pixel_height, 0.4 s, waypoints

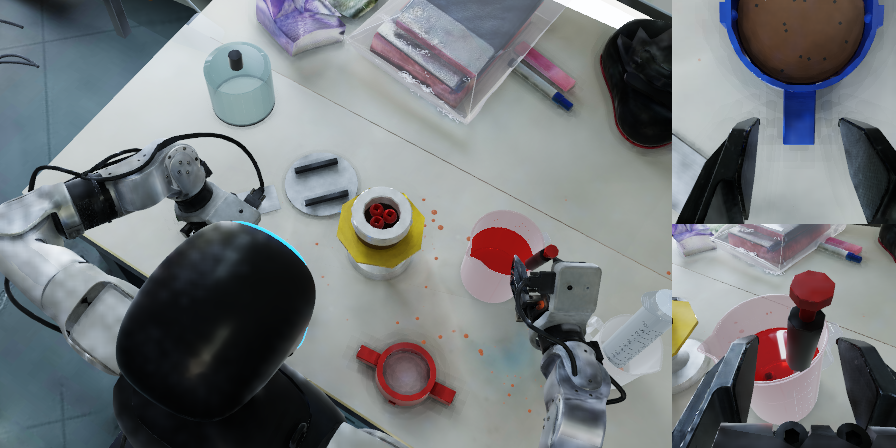R 249 790 343, -3 31 95, 100 10 0, 43. L -144 895 414, 35 90 -24, -57 0 -82, 42. Camera 927, 0 89 45, 100 0 0

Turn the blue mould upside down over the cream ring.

R515290162508489534501 L237252022500500500499
